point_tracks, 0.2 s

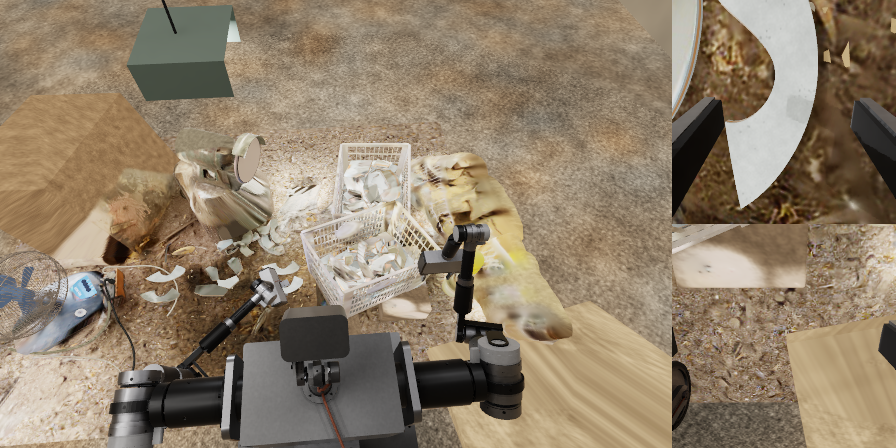R 352 190 1297, 0 56 83, 100 -6 4, 82. L -230 279 1592, 19 21 96, 40 88 -27, 53. Camera 1576, 0 -53 -85
0: (443.9, 261.8, 1.197)
1: (421.3, 278.7, 1.295)
2: (449.7, 276.7, 1.299)
10: (273.4, 287.2, 1.477)
11: (286.1, 296.2, 1.582)
12: (280.0, 280.6, 1.602)

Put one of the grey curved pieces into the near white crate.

0: (443.9, 261.7, 1.197)
1: (421.3, 278.7, 1.295)
2: (449.7, 276.7, 1.299)
10: (273.8, 287.7, 1.480)
11: (286.5, 296.7, 1.585)
12: (280.4, 281.0, 1.605)
